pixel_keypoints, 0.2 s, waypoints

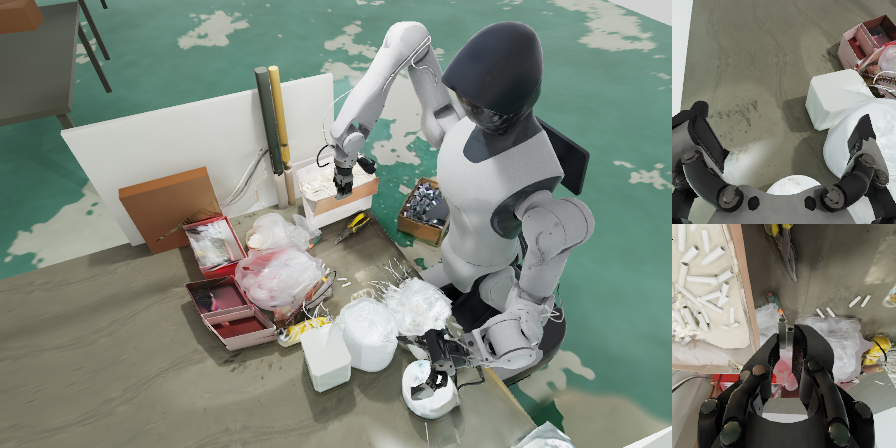R 20 -98 1381, -6 70 72, 49 64 -59, 12. L 151 329 900, -94 30 15, -12 -73 67, 121. Camera 1186, -2 -67 -74

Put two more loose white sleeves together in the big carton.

R505386560501424552504428557
